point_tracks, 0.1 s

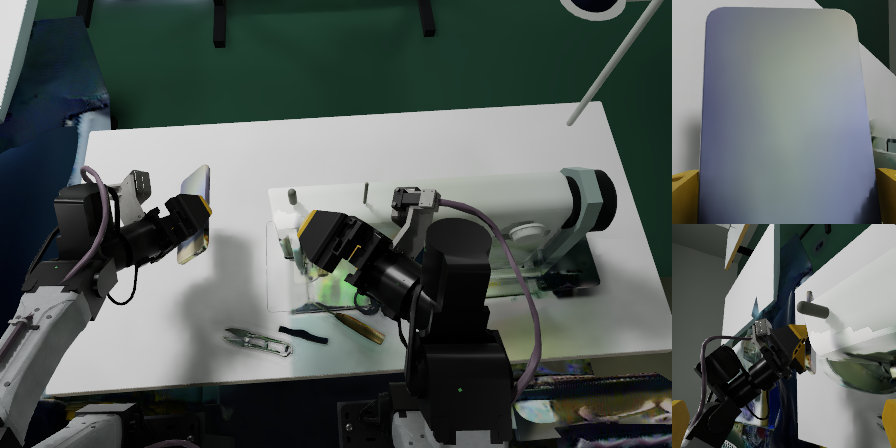R -2 16 599, -66 -44 61, 52 32 79, 93. L -236 -6 815, 52 -32 79, 68 -41 -61, 81. Camera 885, 0 -41 -91
0: (410.0, 290.4, 0.526)
1: (307.9, 222.3, 0.554)
2: (357.8, 250.7, 0.644)
10: (126.8, 246.2, 0.720)
11: (206.2, 206.9, 0.784)
12: (174.7, 232.7, 0.846)

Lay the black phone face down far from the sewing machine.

0: (420.2, 286.6, 0.524)
1: (321.2, 218.3, 0.565)
2: (380.2, 242.4, 0.647)
10: (122.2, 231.9, 0.729)
11: (194.2, 198.6, 0.811)
12: (163.2, 214.9, 0.852)
